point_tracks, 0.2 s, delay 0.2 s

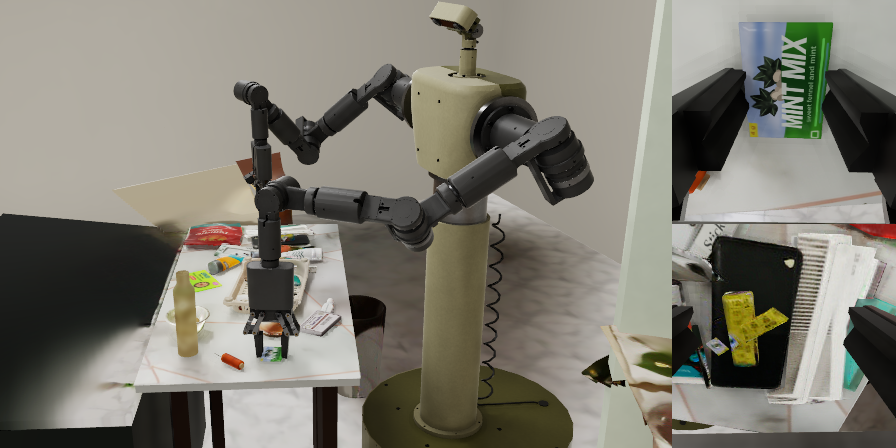R -207 -38 2299, 2 93 36, -32 -34 89, 78. L -137 273 1704, -1 94 34, 100 3 -6, 41. Camera 853, 0 -94 -34
0: (262.5, 171.3, 2.255)
1: (268.8, 216.3, 2.256)
2: (260.9, 205.5, 2.342)
10: (271.1, 300.3, 1.664)
11: (286.5, 351.4, 1.702)
12: (258.2, 350.5, 1.706)

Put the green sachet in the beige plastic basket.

0: (262.5, 171.3, 2.255)
1: (268.8, 216.3, 2.256)
2: (260.8, 205.5, 2.342)
10: (271.1, 290.4, 1.657)
11: (285.3, 342.0, 1.696)
12: (259.4, 341.1, 1.699)
